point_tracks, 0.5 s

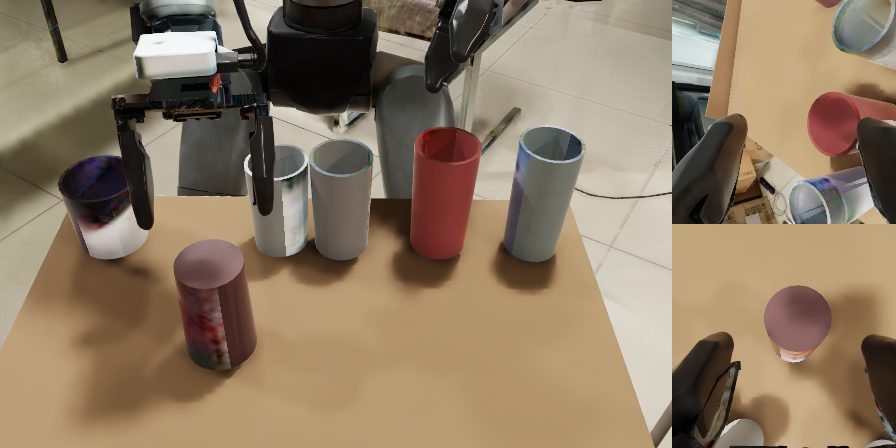R -97 -12 522, 8 100 1, -99 8 -9, 71. L 89 -132 576, -35 91 -21, -15 17 97, 64. Camera 374, -1 -76 -66
0: (189.7, 42.5, 0.521)
1: (266.1, 202.2, 0.526)
2: (139.8, 212.2, 0.518)
10: (491.8, -64.2, 0.602)
11: (432.7, 78.6, 0.617)
12: (463.8, 37.0, 0.535)

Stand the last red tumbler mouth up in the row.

0: (193.3, 80.5, 0.524)
1: (269.6, 238.6, 0.530)
2: (143.0, 249.2, 0.521)
10: (492.6, -61.0, 0.615)
11: (417.4, 67.4, 0.616)
12: (476.0, 31.4, 0.541)
